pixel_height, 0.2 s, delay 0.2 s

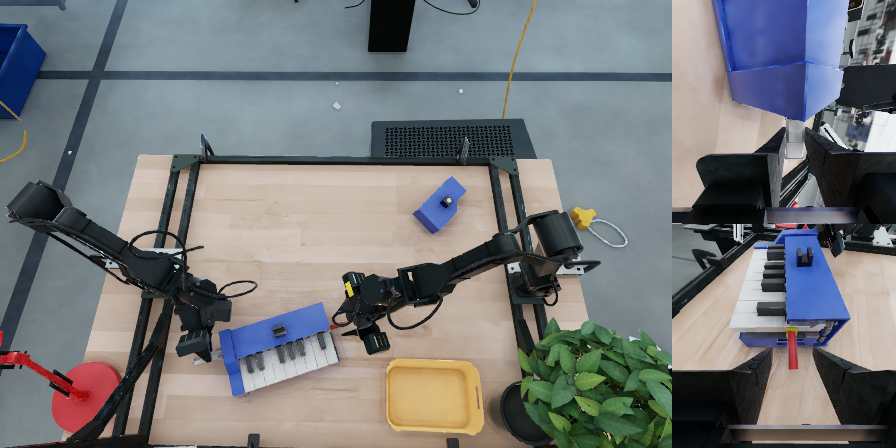R 2 960 187, -71 66 -23, -30 1 95, 46. L -309 963 117, 23 63 -74, 19 -77 -61, 20. Camera 1013, -1 91 42, 100 2 0

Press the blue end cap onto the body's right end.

R346320075500500500509 L208355050500500500487
